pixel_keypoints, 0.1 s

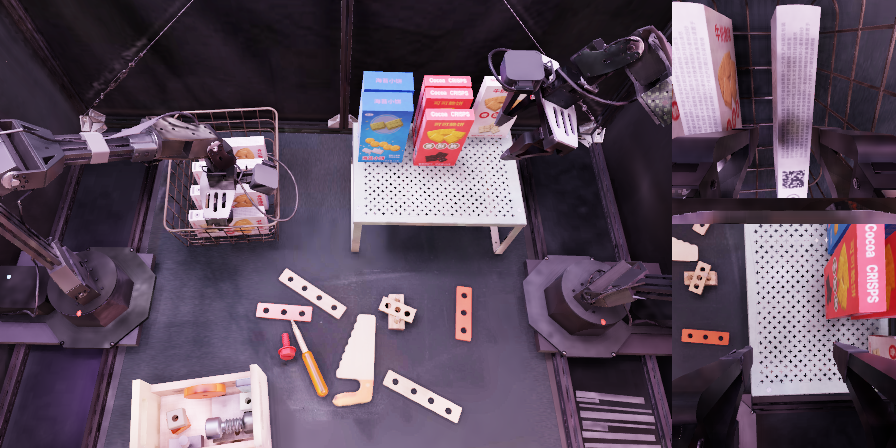R 262 -135 766, -49 37 79, 1 -90 43, 56. L -231 -18 1000, -1 53 85, 8 84 -53, 40. Camera 957, 1 -44 -90

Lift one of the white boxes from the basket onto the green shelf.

R739313501674410495666347499 L375435502386508501387471502
